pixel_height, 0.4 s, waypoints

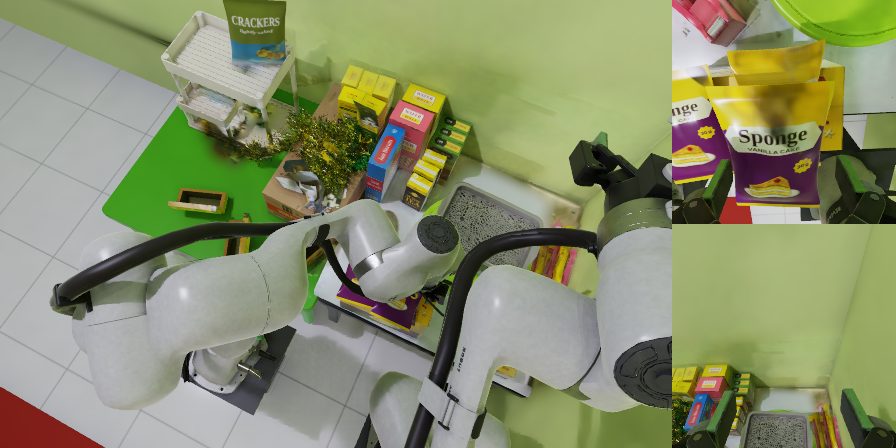R 379 497 306, 39 42 82, 90 0 -43, 91. L 163 1011 259, 0 100 -1, 90 -1 -44, 91. Camera 1239, 0 92 39, 100 0 0

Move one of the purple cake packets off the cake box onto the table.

R636153742499500499500 L405291205500498500500
